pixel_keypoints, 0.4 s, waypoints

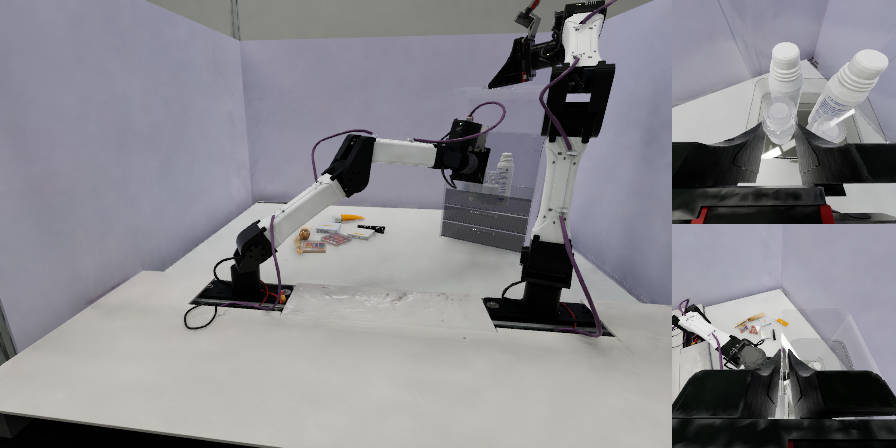R 403 -363 909, -79 -3 61, 59 -32 74, 9. L 412 -141 1076, 55 -7 83, 82 22 -53, 40. Camera 403, 0 -95 -32

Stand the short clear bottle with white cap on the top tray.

R711273502656289504657288496 L625435502648441497623435505
